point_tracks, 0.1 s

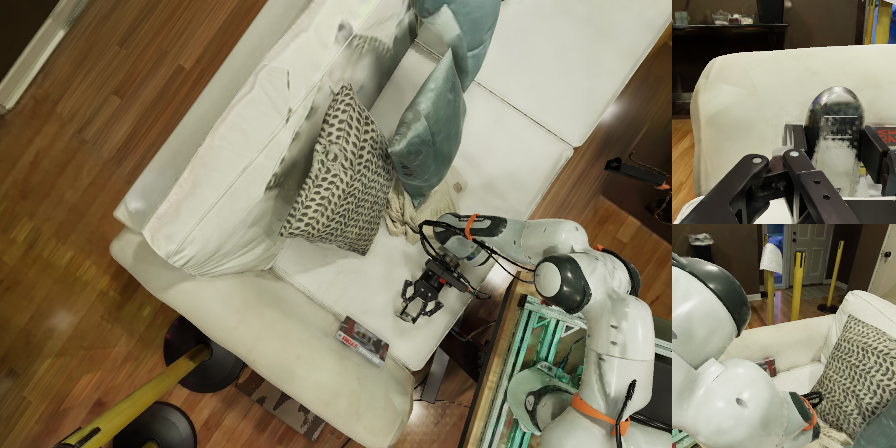R 219 280 1357, -58 81 -8, -82 -57 5, 42. Camera 1658, 0 -5 -100
0: (430.5, 283.7, 1.366)
1: (416.8, 322.3, 1.356)
2: (400.0, 310.4, 1.359)

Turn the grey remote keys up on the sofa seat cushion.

0: (438.9, 269.9, 1.381)
1: (421.0, 304.7, 1.379)
2: (414.9, 300.8, 1.382)
